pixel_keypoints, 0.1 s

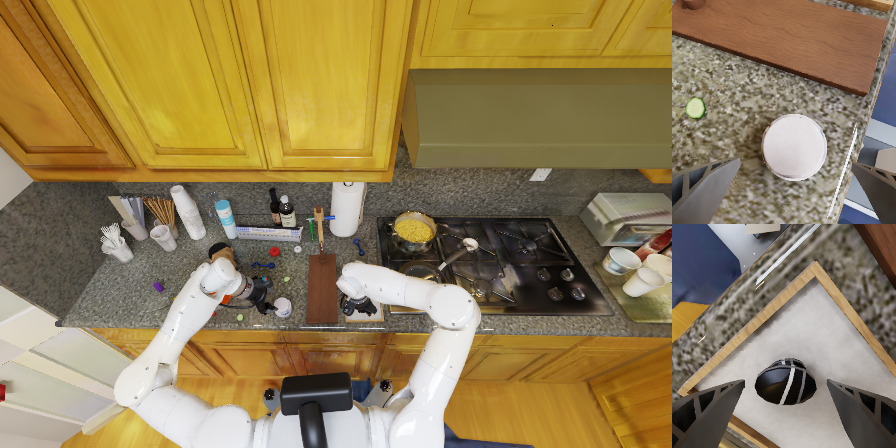R 102 333 1149, 15 55 82, -74 -49 46, 58. L -242 294 1110, 45 48 75, 35 69 -64, 77. Camera 1111, -1 -68 -74

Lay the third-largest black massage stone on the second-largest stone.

R523610506532633508520618503 L417600500440632497435596503
